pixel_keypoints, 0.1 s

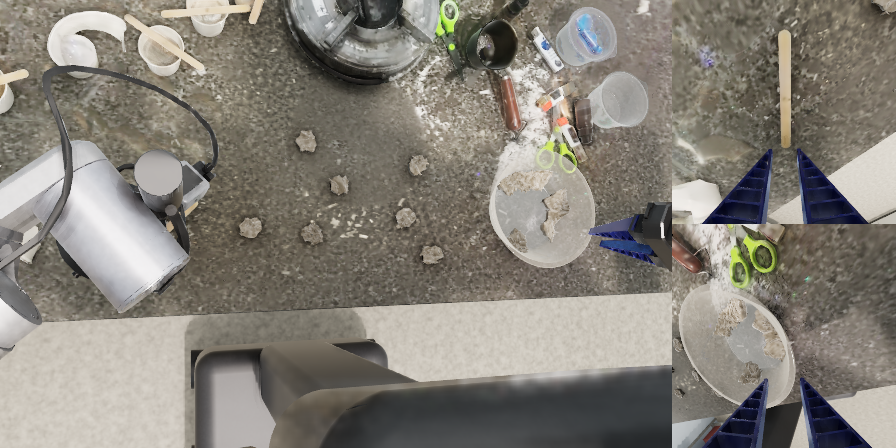R 387 19 772, -54 -9 84, 69 52 50, 34. L -253 39 665, -24 11 96, 71 70 10, 26. Camera 734, 24 -12 -96

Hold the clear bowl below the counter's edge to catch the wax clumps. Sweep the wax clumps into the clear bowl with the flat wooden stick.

R851536502756507503772533500 L287537502312564501288530502
